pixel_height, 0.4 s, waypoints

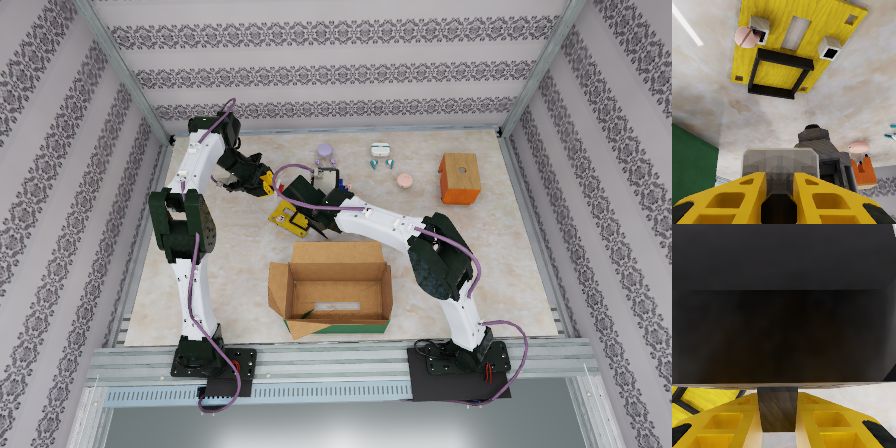R -40 829 535, 2 72 69, 100 -1 -2, 15. L -187 807 565, 57 82 -6, 21 -7 98, 13. Camera 956, -1 87 49, 100 1 0

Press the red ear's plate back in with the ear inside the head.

R325202128500500500485 L295182149489480482487
